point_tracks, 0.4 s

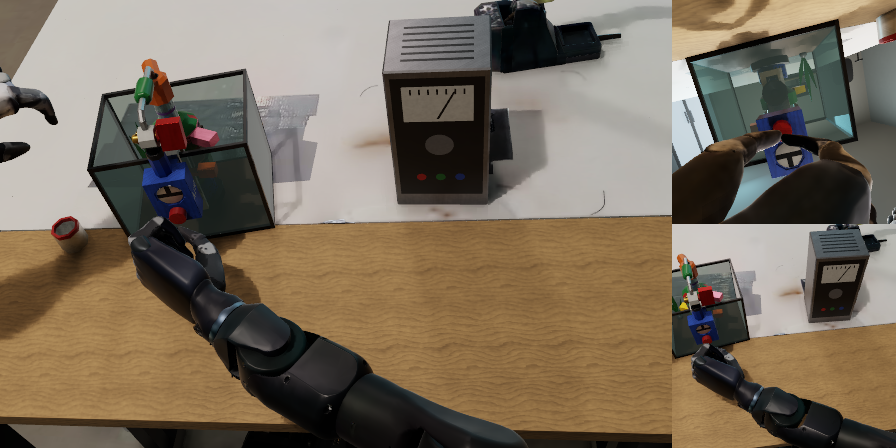R -189 5 825, -13 -56 82, -99 2 -14, 0, tips -19 84 178, -21 115 185, -26 87 129, -44 91 126, -64 96 121. L -321 -95 749, 44 33 83, 73 -67 -12, 33, tips 10 94 158, 9 157 163, 19 114 109, 37 109 105, 54 114 103. Camera 710, -14 -63 -76
0: (169.2, 293.7, 0.727)
1: (184.5, 228.4, 0.827)
2: (167.2, 228.8, 0.824)
3: (-0.019, 0.084, 0.178)
4: (-0.021, 0.115, 0.185)
5: (-0.026, 0.087, 0.129)
6: (-0.044, 0.091, 0.126)
7: (-0.064, 0.096, 0.121)
10: (-67.7, 78.6, 0.649)
11: (52.9, 117.6, 0.745)
12: (19.1, 151.9, 0.752)
13: (0.010, 0.094, 0.158)
14: (0.009, 0.157, 0.163)
15: (0.019, 0.114, 0.109)
16: (0.037, 0.109, 0.105)
17: (0.054, 0.114, 0.103)

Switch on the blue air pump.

0: (169.4, 293.6, 0.727)
1: (184.5, 228.3, 0.827)
2: (167.2, 228.8, 0.824)
10: (-74.3, 68.4, 0.638)
11: (53.0, 102.9, 0.733)
12: (16.4, 142.6, 0.743)
16: (0.036, 0.109, 0.105)
